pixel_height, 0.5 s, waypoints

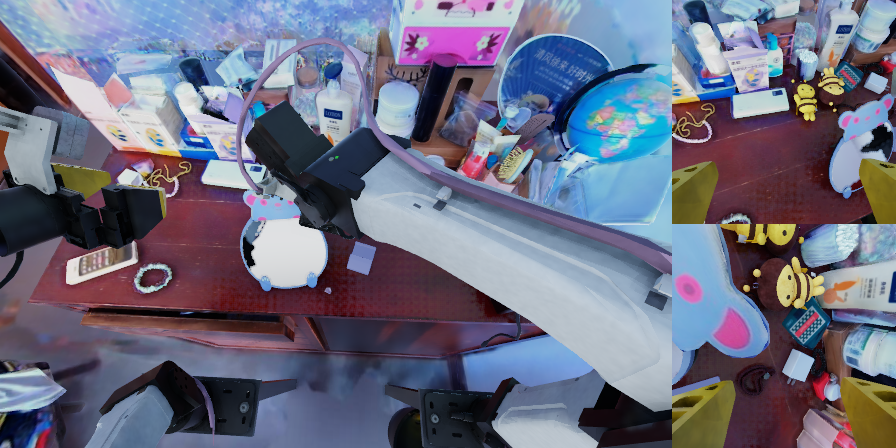R -14 397 275, 1 80 60, 26 -58 77, 69. L -273 296 213, 32 58 75, 94 -8 -34, 92. Camera 556, -2 88 47, 100 2 0

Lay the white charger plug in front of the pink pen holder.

R384175116462544547501 L128187260500500500501
